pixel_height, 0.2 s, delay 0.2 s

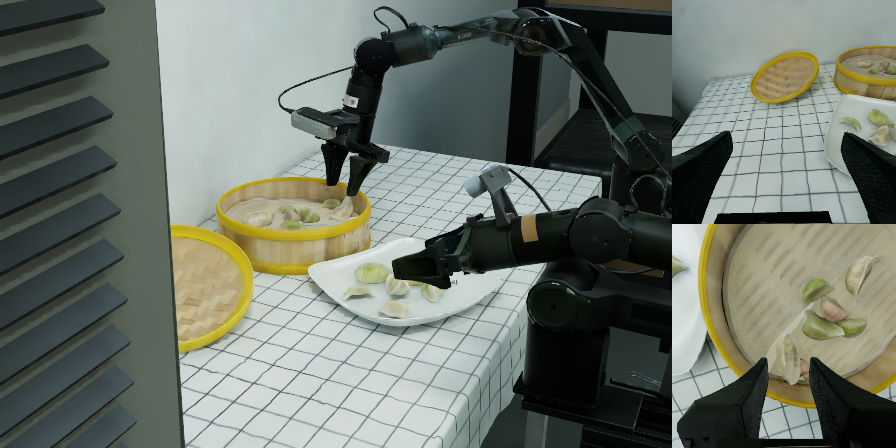R 12 519 1423, -21 97 -10, -75 -10 65, 38. L 103 459 999, -86 33 38, 45 16 88, 99. Camera 619, 0 38 92, 100 0 0

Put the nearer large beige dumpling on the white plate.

R340205061500502500499 L420257161
